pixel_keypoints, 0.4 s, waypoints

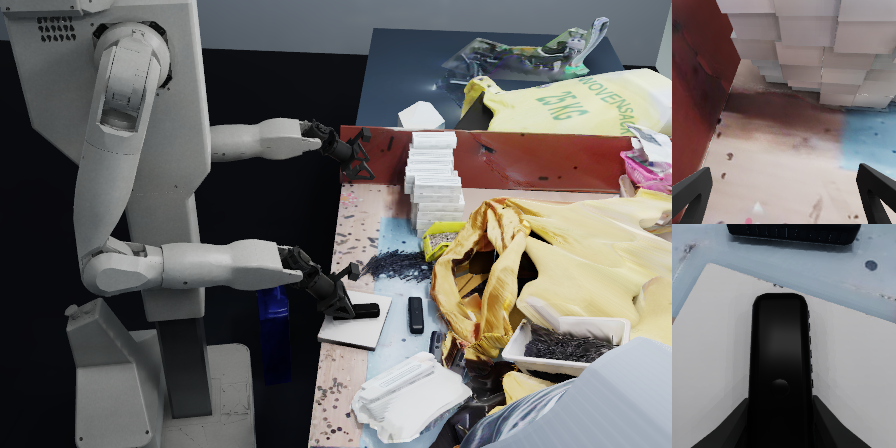R 34 220 1934, 66 58 48, 8 57 -82, 37. L 99 -172 2311, 77 41 48, 11 66 -74, 89. Base. Camera 1311, 0 -83 -56

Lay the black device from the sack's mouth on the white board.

R483592499514625491514633507 B499500500
